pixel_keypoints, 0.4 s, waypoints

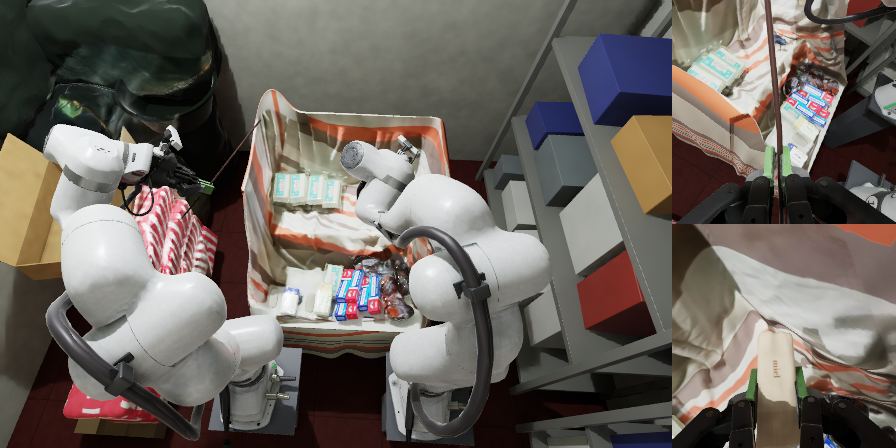R 200 -132 1217, 48 9 87, 62 67 -41, 33. L -336 -95 1009, 70 21 68, 46 59 -66, 9. Camera 1240, 0 -51 -86

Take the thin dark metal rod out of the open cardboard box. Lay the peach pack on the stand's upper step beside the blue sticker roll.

R531450640544449623547454635 L368435523415452510414443502
